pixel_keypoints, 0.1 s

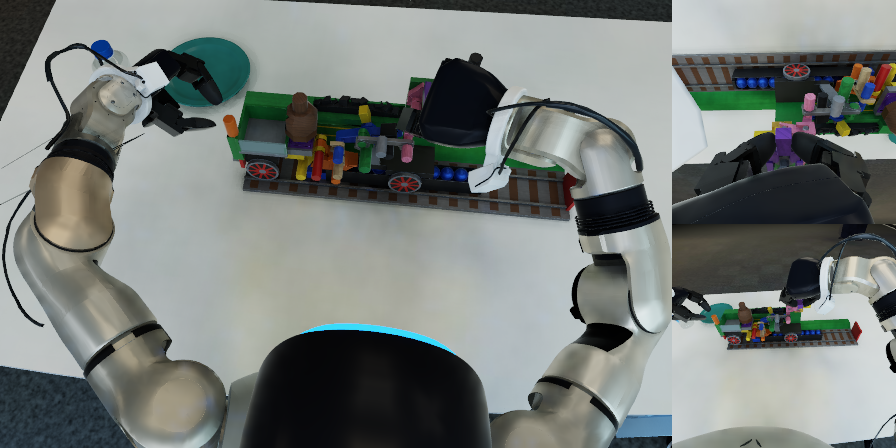R 130 -117 589, 6 -3 100, -99 -11 5, 14, tips -14 69 130, -14 91 128, -51 38 63. L -172 -156 663, 71 37 61, 10 -90 42, 31, tips 5 60 127, 6 98 133, 43 37 57. Camera 699, 0 -44 -90

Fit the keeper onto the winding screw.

R624326503613358503596354501t500500500i500500500 L292257500380307502371357498t500501500i500500500m500500500
